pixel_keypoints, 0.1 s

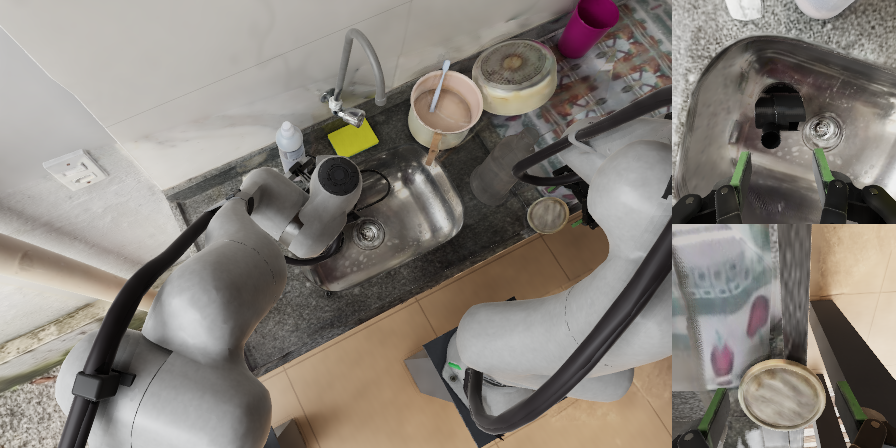R 531 -39 1120, -15 36 92, 45 85 -26, 91. L -21 -15 1103, -8 18 98, 69 -70 19, 57. Camera 1104, 0 -28 -96

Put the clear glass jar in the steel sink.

R758442500711444501740507499 L498465469502449475469497468
